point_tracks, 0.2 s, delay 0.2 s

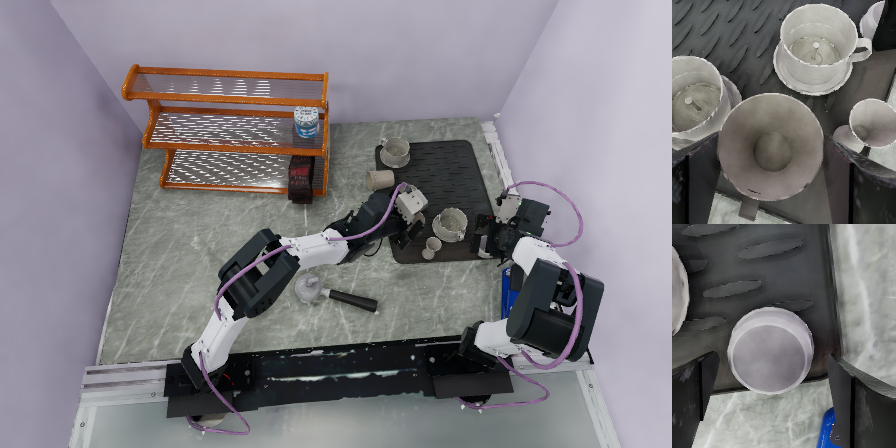R 413 58 1014, 6 -12 99, 99 11 -4, 81. L 197 -5 984, 82 -25 52, 49 78 -39, 69. Camera 957, 0 -45 -89
0: (506.0, 254.3, 0.895)
1: (469.8, 243.2, 1.016)
2: (507.3, 247.4, 1.012)
10: (376.4, 234.1, 0.921)
11: (420.9, 235.5, 0.966)
12: (401.6, 209.1, 1.001)

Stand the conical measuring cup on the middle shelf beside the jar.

0: (506.0, 254.3, 0.895)
1: (469.9, 243.2, 1.016)
2: (507.2, 247.4, 1.012)
10: (339.6, 239.5, 0.848)
11: (384.5, 229.8, 0.905)
12: (365.0, 210.1, 0.930)
